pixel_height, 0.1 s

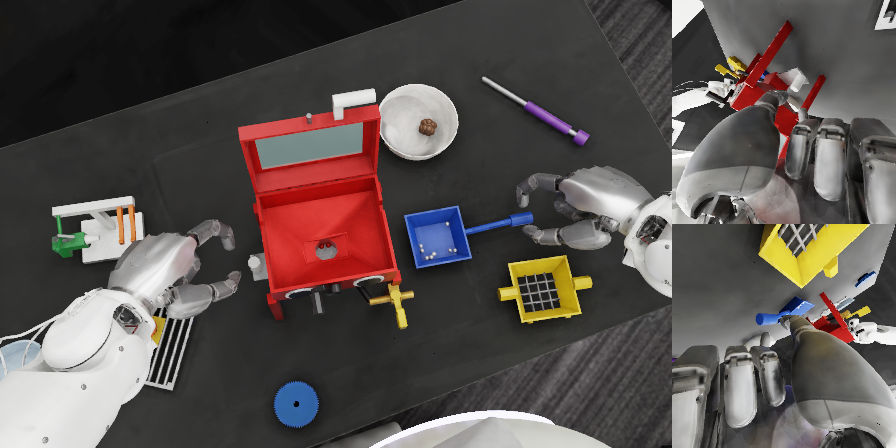R 276 903 306, -58 81 -1, 9 5 -100, 28, tips -52 -76 198, -46 -109 197, -24 -75 100, -4 -78 94, 14 -85 84. L -140 850 224, 59 78 18, -26 -3 97, 30, tips -47 77 197, -46 116 197, -22 76 100, -2 78 94, 15 87 84. Camera 964, 0 95 31, 100 0 0

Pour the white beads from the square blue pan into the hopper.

R521217052500499500502t500499500i500501500l500500500 L230262114500500500502t500501500
